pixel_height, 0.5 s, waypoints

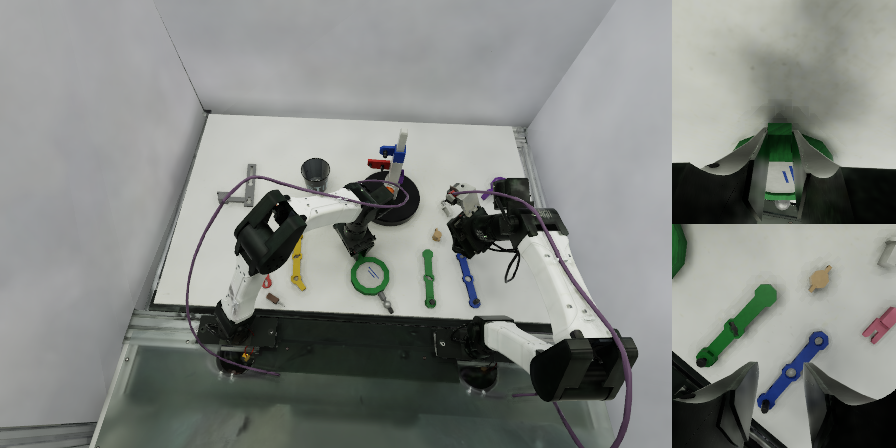R 313 777 365, -35 85 38, 74 0 68, 38. L 62 907 387, -4 100 6, 88 1 47, 18. Camera 930, 0 88 47, 100 0 0

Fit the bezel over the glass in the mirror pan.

R462242153500500500501 L359251034501500499482
